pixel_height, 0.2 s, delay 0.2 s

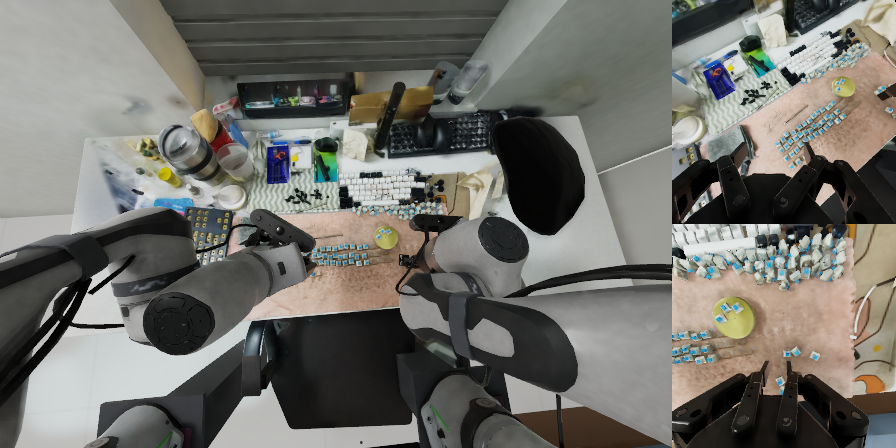R 246 672 33, 1 100 -5, 100 -1 -6, 31. L -80 592 73, 22 91 34, 86 -1 -52, 88. Camera 714, 4 98 21, 100 -4 0

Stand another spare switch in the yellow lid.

R431281045499531499499 L293246121500500500501
